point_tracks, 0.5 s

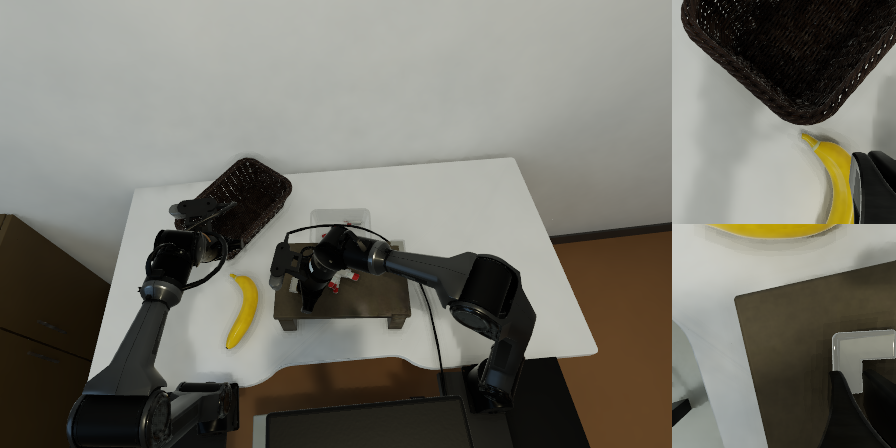R -72 146 842, -32 45 83, 15 -84 52, 14. L -262 52 824, -1 8 100, 99 -11 2, 3. Camera 924, -2 -52 -85
0: (319.2, 270.3, 0.742)
1: (302.4, 296.2, 0.833)
2: (305.4, 281.9, 0.851)
10: (197.6, 246.8, 0.705)
11: (222.1, 247.1, 0.824)
12: (211.7, 248.3, 0.824)

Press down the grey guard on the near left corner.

0: (315.2, 273.3, 0.740)
1: (300.0, 296.3, 0.834)
2: (301.5, 287.9, 0.845)
10: (197.0, 247.4, 0.704)
11: (221.0, 246.9, 0.824)
12: (210.3, 248.0, 0.823)
